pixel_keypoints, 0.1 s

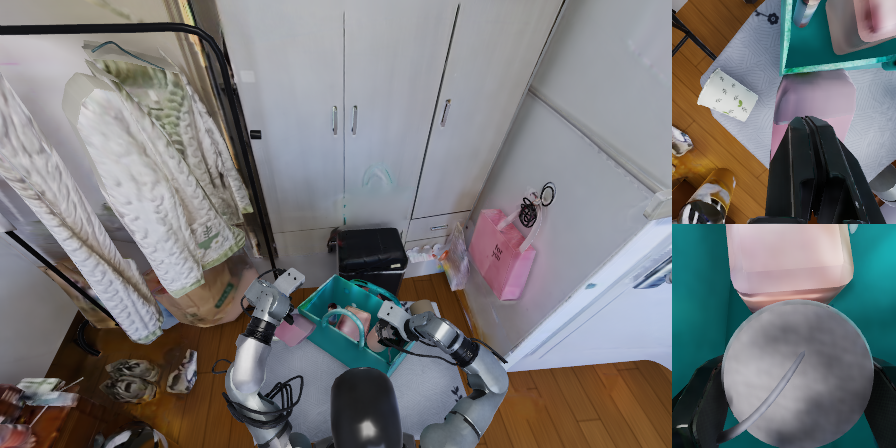R 140 303 897, -49 35 80, 51 -63 59, 62. L -121 227 846, 28 44 86, 77 43 -47, 0. Camera 1039, 1 -67 -74

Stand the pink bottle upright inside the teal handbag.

R569655532542674544547657517 L434612500
